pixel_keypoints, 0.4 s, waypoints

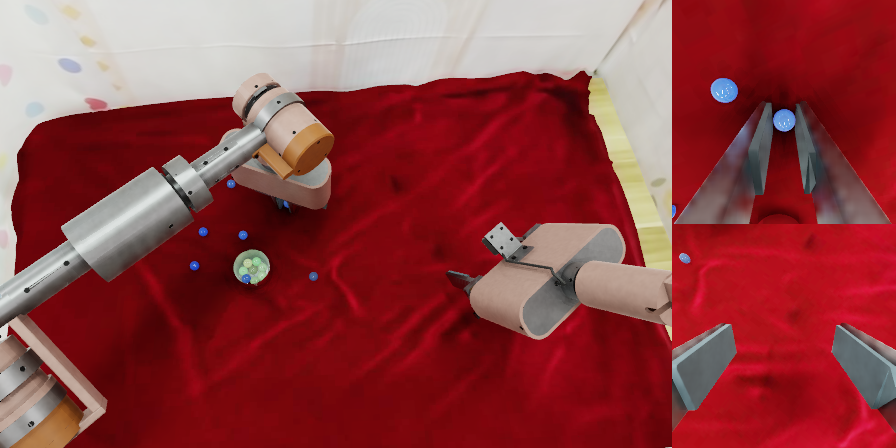R 182 49 612, -33 -4 94, 77 -59 25, 67. L -78 -34 748, 0 32 95, 94 32 -11, 15. Camera 695, 2 -37 -93

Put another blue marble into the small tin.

R710576499615589497663524500 L442415487460469489444461488
